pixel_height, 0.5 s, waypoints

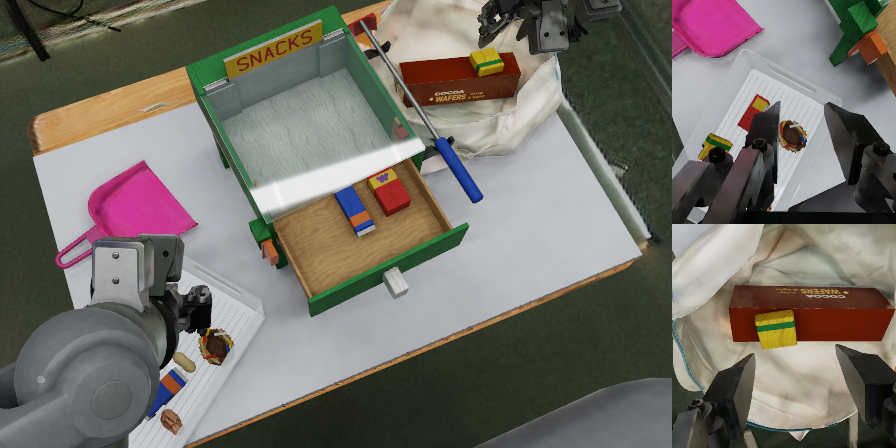R 229 808 614, -13 98 18, -95 -8 -29, 56. L -165 758 238, 3 87 50, 100 0 -5, 30. Camera 979, 0 92 39, 100 0 0

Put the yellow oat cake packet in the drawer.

R505038161500501500501 L188289221500500500501
